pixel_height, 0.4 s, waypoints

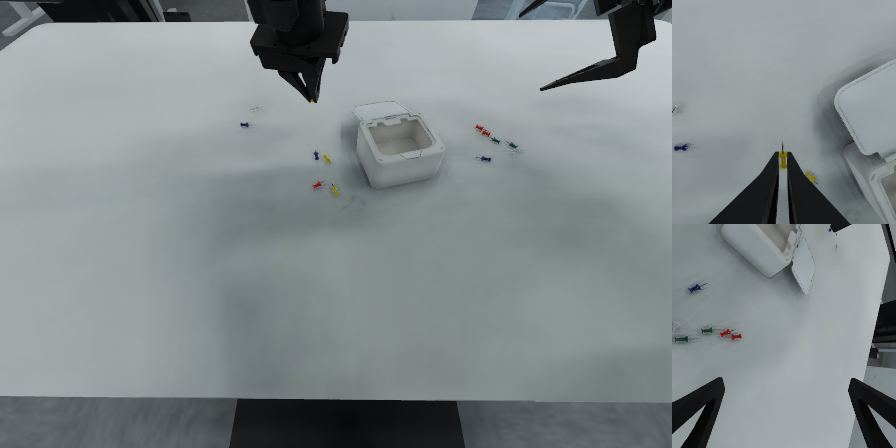R 282 177 388, -74 66 14, -46 -64 61, 99. L -36 219 355, 7 98 20, 97 -2 -25, 6. Base. Camera 288, -1 86 51, 100 1 0

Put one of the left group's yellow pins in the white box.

R540049112500499501501 L334092083501532500494
